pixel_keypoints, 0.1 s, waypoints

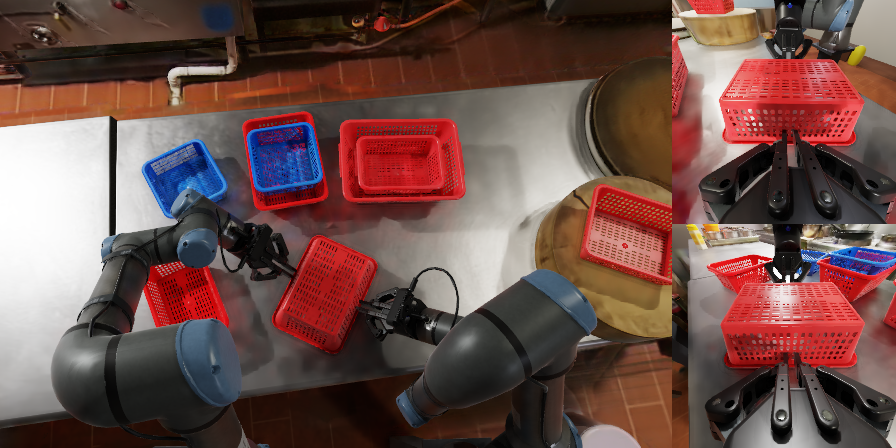R 66 200 1221, -75 -12 66, 42 -85 32, 12. L -114 118 1241, 69 52 50, -41 85 -32, 12. Camera 1255, 4 -34 -94

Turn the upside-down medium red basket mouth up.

R567640502522633501530611502 L418536503452583501459562503
